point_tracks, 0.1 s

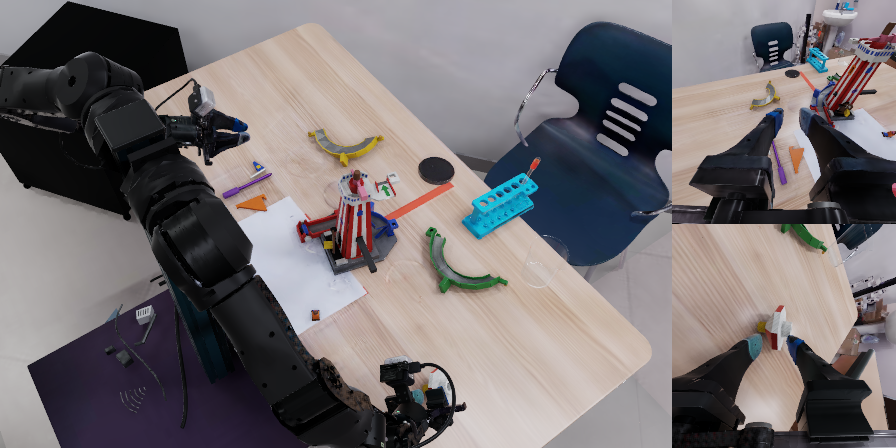R 165 294 1069, 43 -15 89, 85 -27 -46, 31. L -177 -180 1210, 93 -3 36, 24 80 -55, 20. Camera 1094, 1 -57 -82
0: (408.4, 423.4, 0.962)
1: (417.7, 395.4, 1.080)
2: (444.8, 391.0, 1.057)
10: (183.7, 131.2, 1.166)
11: (247.7, 139.7, 1.199)
12: (244.5, 125.3, 1.220)

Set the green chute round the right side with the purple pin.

0: (402.6, 430.6, 0.941)
1: (413.4, 401.4, 1.059)
2: (441.1, 397.2, 1.035)
10: (183.7, 131.0, 1.166)
11: (247.9, 140.2, 1.198)
12: (244.5, 124.9, 1.221)
